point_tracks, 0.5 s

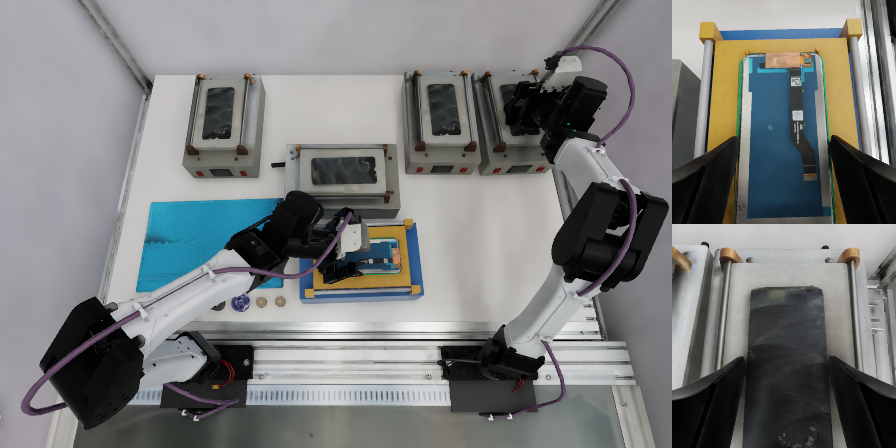R 454 -290 870, -4 -70 71, 100 -6 0, 68. L 45 62 733, 89 13 43, 2 94 -33, 72. Camera 844, 0 -34 -94
0: (545.3, 130.4, 0.785)
1: (504.8, 105.9, 0.871)
2: (540.9, 103.7, 0.870)
10: (303.3, 248.4, 0.681)
11: (358.9, 276.8, 0.717)
12: (357.0, 233.1, 0.748)

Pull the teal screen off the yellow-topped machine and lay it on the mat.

0: (545.3, 130.4, 0.785)
1: (506.0, 105.9, 0.871)
2: (539.7, 103.8, 0.870)
10: (303.0, 249.3, 0.684)
11: (358.2, 280.7, 0.719)
12: (355.7, 231.6, 0.755)
